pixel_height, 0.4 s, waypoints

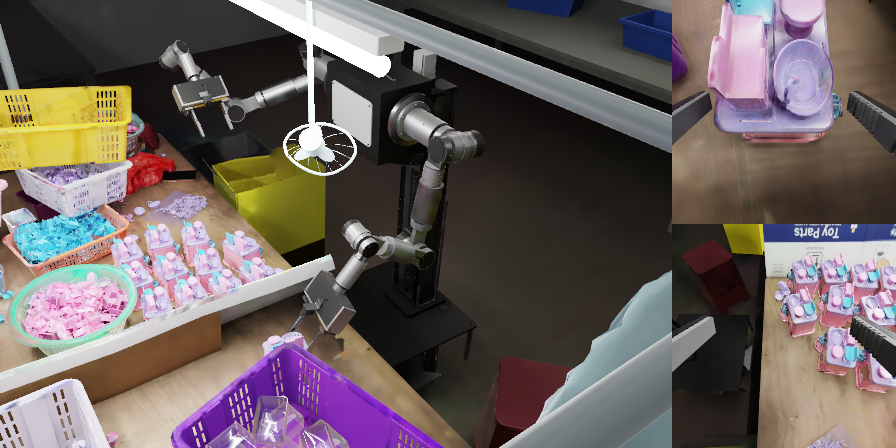R -380 912 1863, 41 64 -65, -84 0 -54, 92. L -93 1189 1206, -57 79 -23, -38 -1 93, 91. Base. Camera 1278, 0 56 83, 100 0 0

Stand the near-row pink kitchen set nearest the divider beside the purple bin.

R217130366500500500501 L281308194491516509501 B500500500
